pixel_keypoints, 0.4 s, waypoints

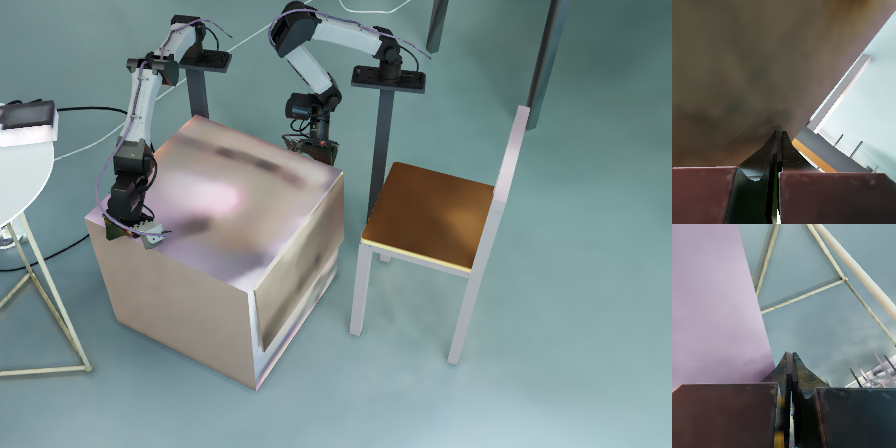R -563 32 1799, -32 81 50, -46 33 -82, 0. L -25 -151 2037, -5 100 -4, 57 6 82, 0. Camera 1802, 4 -68 -73

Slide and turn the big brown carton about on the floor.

R285444519283495525276499526 L485368481481431477477429477
